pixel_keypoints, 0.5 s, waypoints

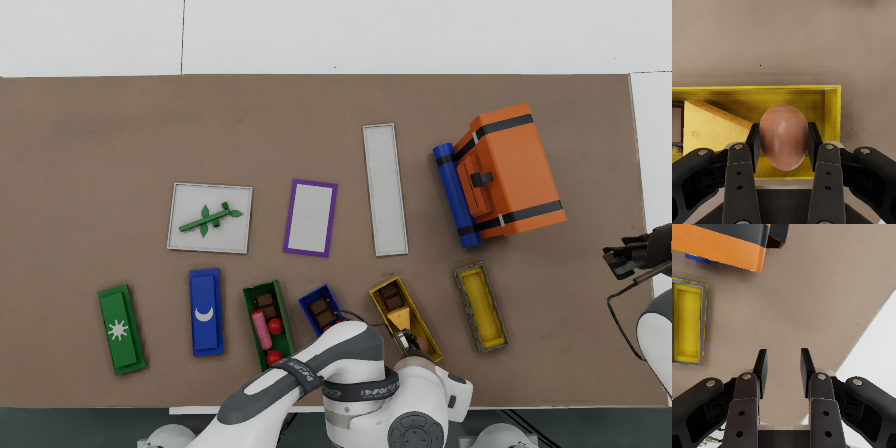R 468 41 601, 13 5 99, 87 -49 -9, 32. L 175 271 793, 22 0 98, 47 88 -11, 40. Camera 870, -1 -12 -99

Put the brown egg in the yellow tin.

R840539500767549500798525499 L580718499584692501578680496
